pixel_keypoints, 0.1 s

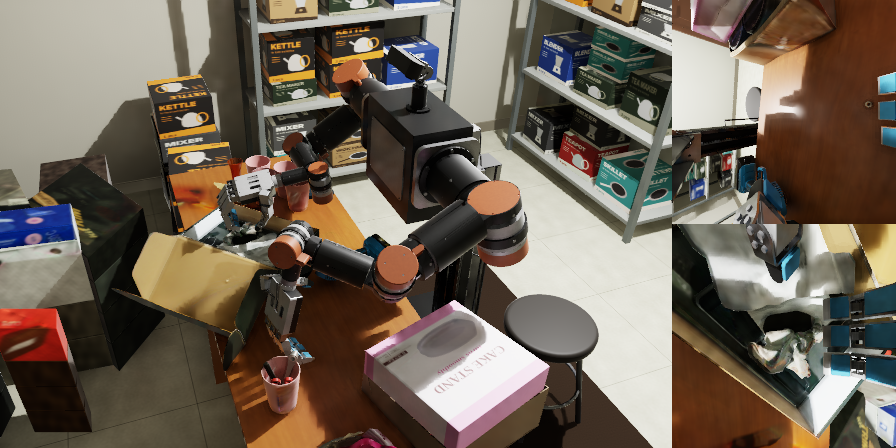R -282 5 2027, 3 79 62, 95 17 -25, 45, tips -100 -62 138, -105 -119 139, -78 -136 136, -52 -153 133. L -76 220 1714, 77 -1 63, 2 100 -1, 140, tips -104 38 147, -155 202 129, -123 216 130, -93 232 128. Camera 1305, 0 -83 -56

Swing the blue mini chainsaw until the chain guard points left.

R408451499402494500424500499t500499500i500501500m500500500r500501500 L436626500473666500472574500t500500500r500500500
